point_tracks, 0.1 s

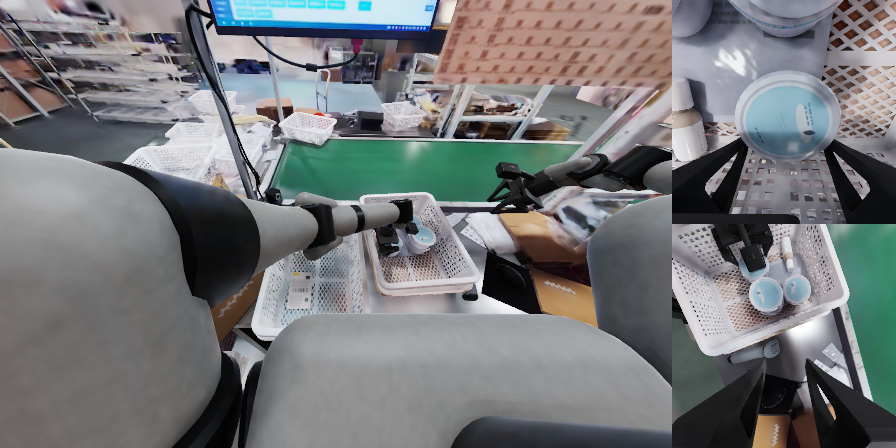R 474 -56 567, -41 42 81, 30 -78 55, 47. L 180 79 726, 5 62 78, 9 78 -63, 89. Base. Camera 678, 2 -69 -73
0: (545.6, 181.4, 0.469)
1: (495.1, 213.6, 0.548)
2: (491.6, 197.5, 0.585)
10: (387.7, 225.2, 0.632)
11: (386.2, 256.9, 0.692)
12: (379.3, 233.1, 0.760)
base: (0.000, 0.000, 0.000)

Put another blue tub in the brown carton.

0: (545.6, 181.4, 0.469)
1: (495.2, 213.7, 0.548)
2: (491.6, 197.4, 0.585)
10: (387.7, 225.2, 0.632)
11: (386.0, 256.1, 0.694)
12: (379.5, 233.8, 0.758)
base: (0.000, 0.000, 0.001)
